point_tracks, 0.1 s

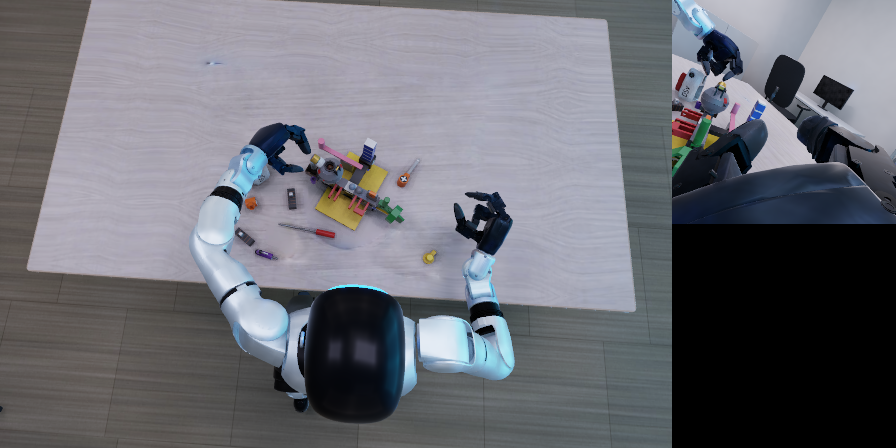R 265 -51 840, -75 -66 2, 62 -71 -34, 23, tips -17 74 127, -16 105 125, -51 51 54. L -77 -148 919, 65 37 66, 35 -92 18, 32, tips 3 62 127, 4 101 132, 43 43 56. Camera 996, 0 -23 -97
0: (506.4, 237.9, 0.837)
1: (455.3, 207.2, 0.847)
2: (470.4, 192.0, 0.832)
3: (-0.017, 0.074, 0.127)
4: (-0.016, 0.105, 0.125)
5: (-0.051, 0.051, 0.054)
10: (261.8, 131.5, 0.840)
11: (306.4, 149.0, 0.924)
12: (298.2, 169.2, 0.915)
13: (0.003, 0.062, 0.127)
14: (0.004, 0.101, 0.132)
15: (0.043, 0.043, 0.056)

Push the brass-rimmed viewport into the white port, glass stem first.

0: (506.3, 237.9, 0.837)
1: (454.6, 207.9, 0.848)
2: (471.1, 191.4, 0.832)
3: (-0.017, 0.075, 0.127)
4: (-0.015, 0.104, 0.125)
5: (-0.051, 0.051, 0.053)
10: (259.0, 135.1, 0.844)
11: (306.4, 147.8, 0.924)
12: (298.1, 171.9, 0.915)
14: (0.004, 0.102, 0.132)
